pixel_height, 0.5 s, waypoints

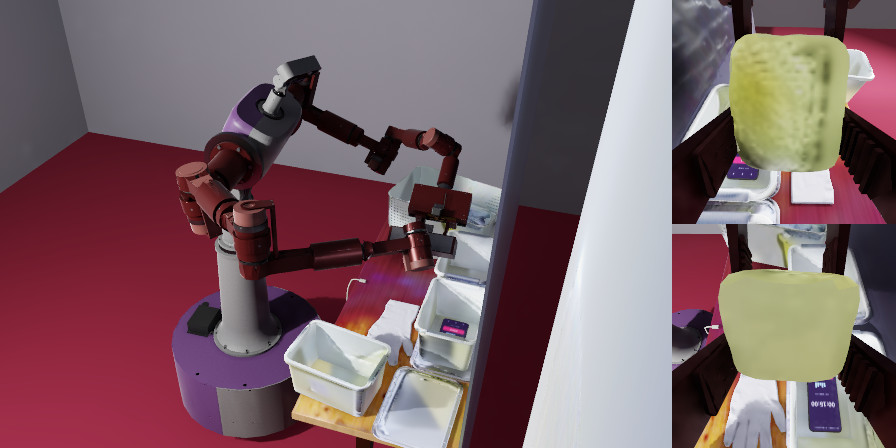R 241 1040 1398, 23 71 67, 95 -1 -32, 52. L 255 1042 1437, -28 50 -82, -95 -2 31, 53. Base. Head -18 51. Camera 1311, 0 56 83, 100 0 0

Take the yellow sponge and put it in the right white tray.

R427250271500500500495 L431242269500500500527 B500500500
